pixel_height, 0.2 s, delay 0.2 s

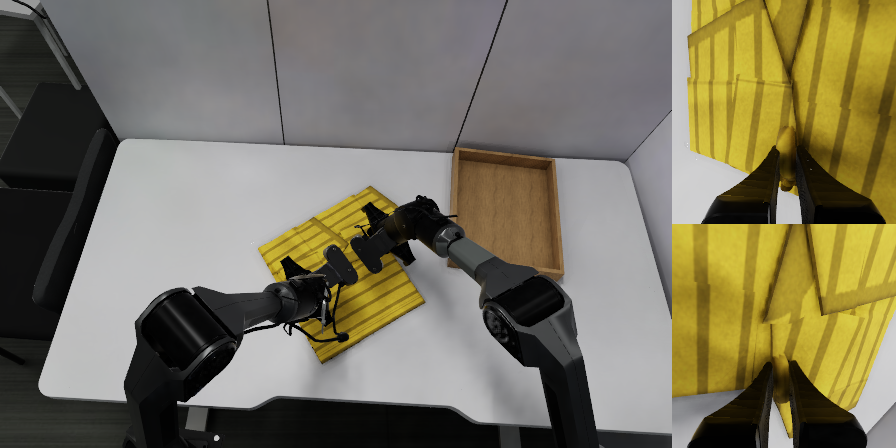R 89 941 491, -24 93 28, -62 -37 69, 12. L -55 929 378, -9 90 42, 57 39 -72, 12. Camera 960, 0 87 49, 100 0 0

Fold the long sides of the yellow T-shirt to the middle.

R377238033498502505488 L303284045501501504488
